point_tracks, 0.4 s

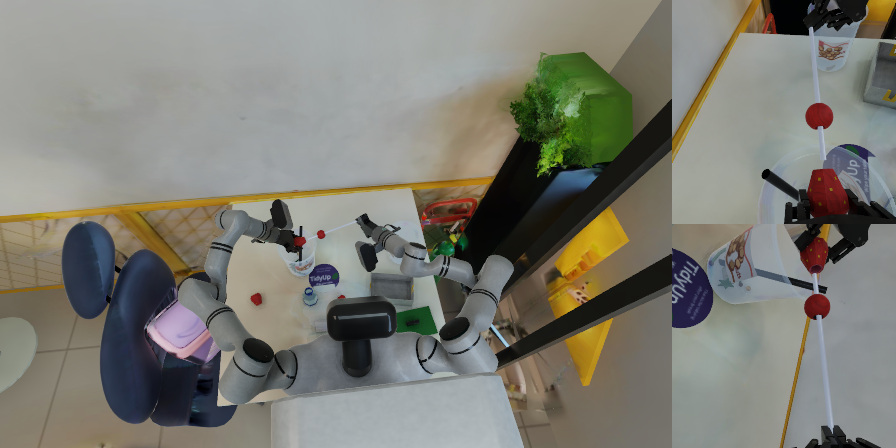R 81 -11 1240, -41 -32 85, -32 -83 -46, 5. L -138 65 1244, 47 24 85, 30 86 -41, 40. Camera 1277, -2 -52 -85
0: (376.6, 232.6, 1.137)
1: (360.3, 223.9, 1.245)
2: (358.2, 218.0, 1.234)
10: (275.5, 235.4, 1.143)
11: (298.9, 250.2, 1.232)
12: (294.5, 235.2, 1.257)

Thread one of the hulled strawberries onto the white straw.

0: (376.7, 232.6, 1.137)
1: (360.1, 223.3, 1.244)
2: (358.4, 218.5, 1.235)
10: (278.2, 235.7, 1.144)
11: (299.9, 245.4, 1.241)
12: (298.4, 240.4, 1.249)
